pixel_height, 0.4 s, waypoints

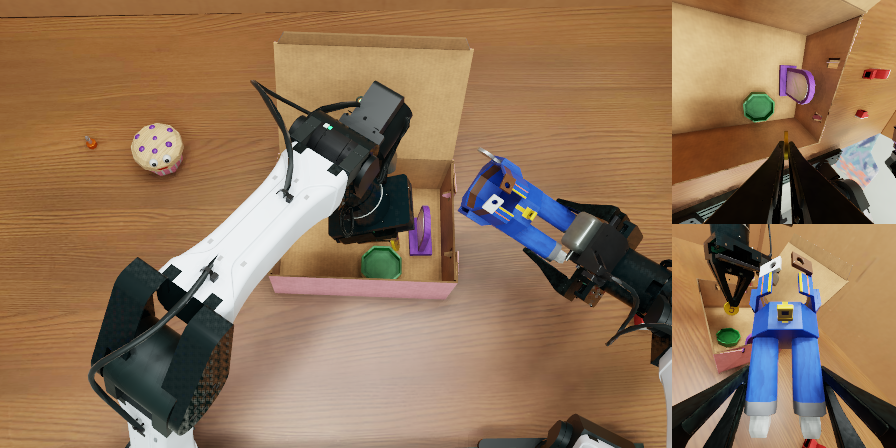R 265 713 259, -66 36 66, 53 -39 75, 65. L 74 762 272, 39 92 -7, 92 -39 4, 3. Camera 902, 0 94 35, 100 0 0

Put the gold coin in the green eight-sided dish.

R549230189500500500459 L387232138506506504497
